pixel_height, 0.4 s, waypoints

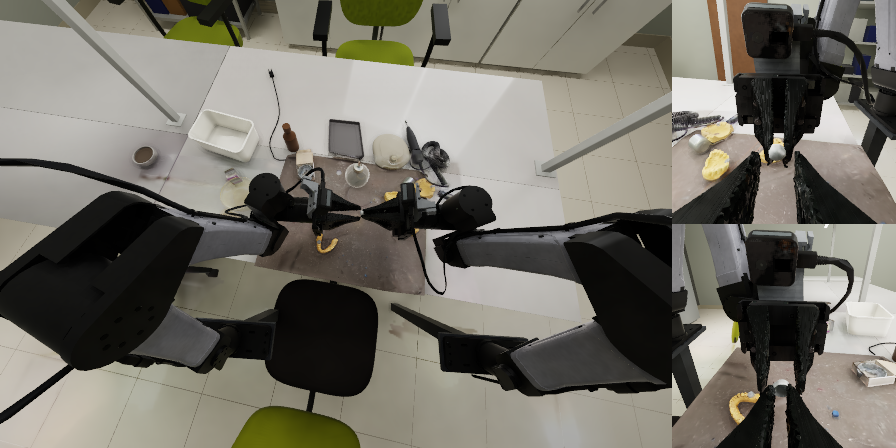R 63 402 139, -100 1 5, 5 2 100, 10. L 35 401 141, 100 1 -6, -6 -3 -100, 25. Camera 528, -2 96 28, 100 2 0

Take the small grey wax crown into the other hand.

R367214126500500500497 L355213129501500500491
